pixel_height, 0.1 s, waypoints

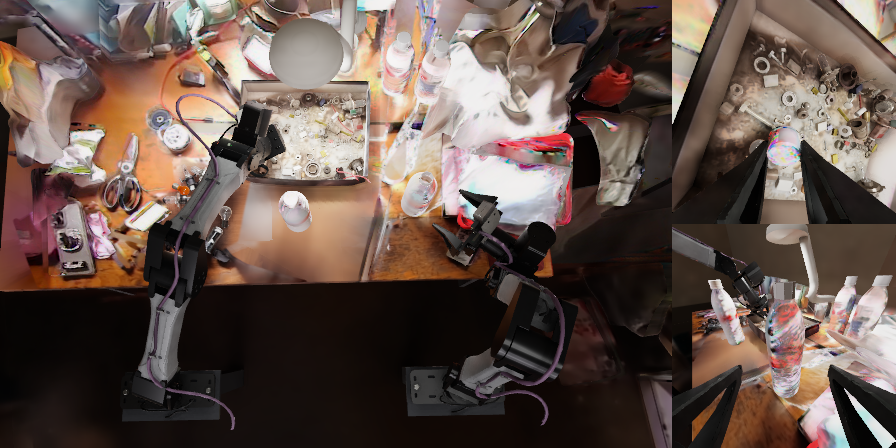R 238 1112 283, -77 10 63, 63 -1 78, 89. L -160 1206 476, 17 87 47, 90 -33 29, 32. Camera 1254, 0 97 22, 100 0 0

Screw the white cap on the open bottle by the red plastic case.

R436204101496500502501 L271140052501502499468
